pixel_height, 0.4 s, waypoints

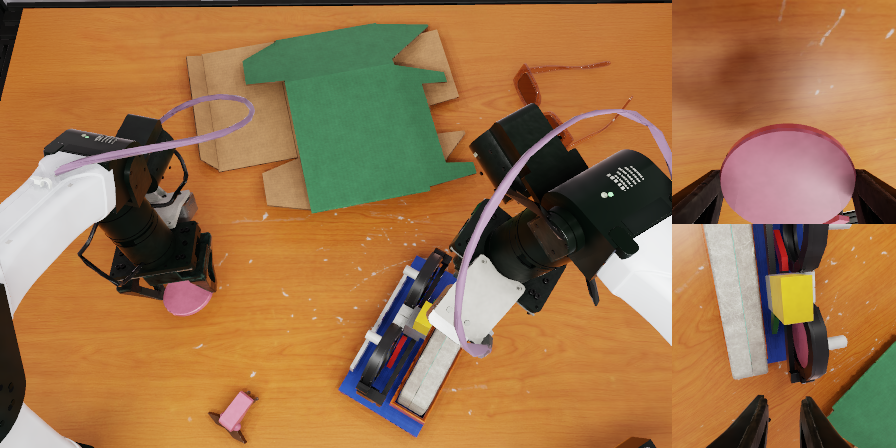R 131 663 224, -28 96 8, -77 -27 58, 19. L -206 791 254, 23 95 -23, 97 -22 7, 67. Camera 850, -2 92 40, 100 2 0

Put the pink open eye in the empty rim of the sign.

R399267201505490521504 L176288072492467500495
